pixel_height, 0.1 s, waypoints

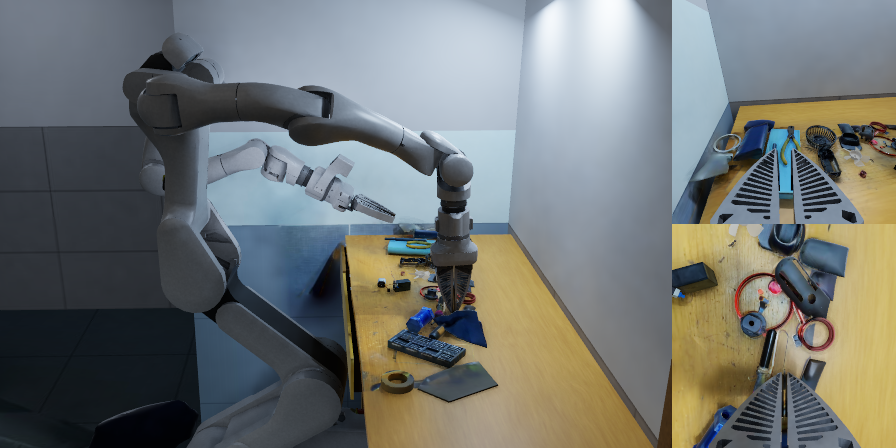R 269 802 1642, 5 100 0, 100 -5 4, 3. L 144 716 2018, 90 42 -11, -12 -1 -99, 17. Camera 817, 0 34 94, 100 0 0

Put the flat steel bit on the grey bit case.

R455299034500501499498 L389217101500500500501
